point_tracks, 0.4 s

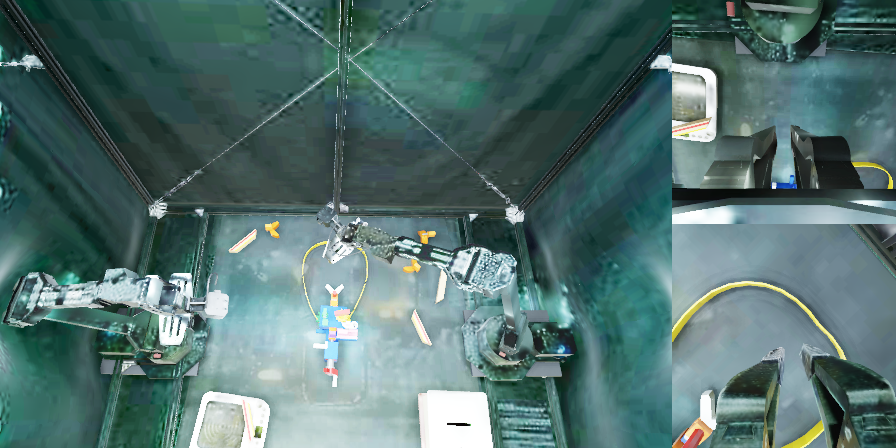R 2 65 1248, -32 15 94, 68 -65 33, 9. L -335 216 952, 6 44 90, -1 -90 44, 10. Camera 1231, 2 -44 -90
0: (350.5, 241.3, 1.136)
1: (333.3, 248.9, 1.243)
2: (339.9, 242.4, 1.253)
10: (168.1, 304.2, 0.844)
11: (191.2, 311.4, 0.958)
12: (189.4, 324.4, 0.945)

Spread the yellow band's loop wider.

0: (350.6, 241.9, 1.161)
1: (333.9, 248.4, 1.269)
2: (340.9, 242.3, 1.279)
10: (168.3, 304.2, 0.844)
11: (191.2, 311.5, 0.958)
12: (189.4, 324.4, 0.945)
